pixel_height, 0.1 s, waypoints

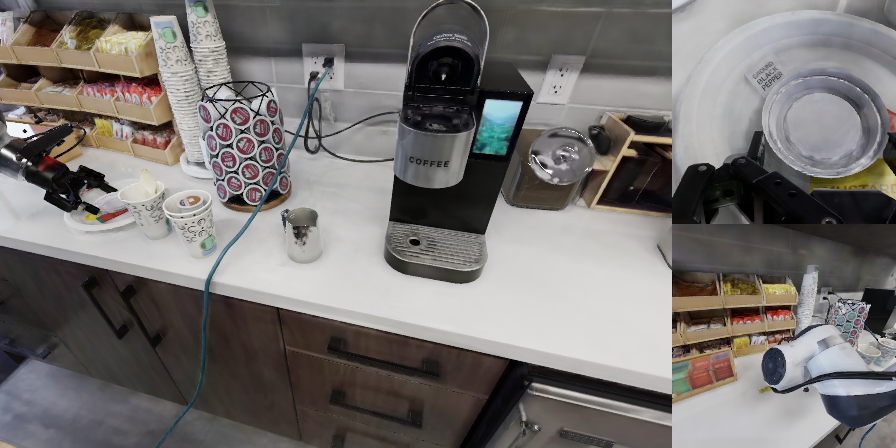R -582 464 701, 78 62 3, 5 -2 -100, 88. Camera 478, 0 61 79, 100 0 0

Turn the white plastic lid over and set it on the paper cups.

R107204014502500503500
